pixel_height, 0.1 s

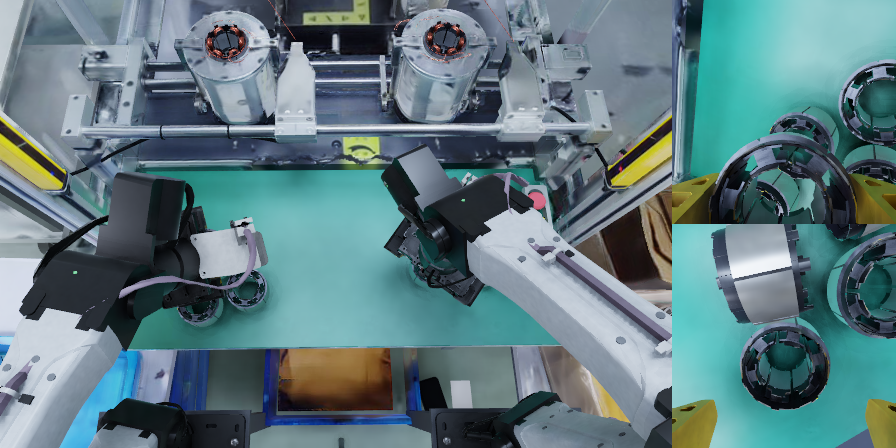R 140 642 182, 11 99 13, 80 -1 -59, 77. L -175 606 186, 11 90 42, 24 38 -89, 60. Camera 722, 0 94 35, 100 0 0

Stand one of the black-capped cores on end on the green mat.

R435262081500500500499 L230234123500491493459
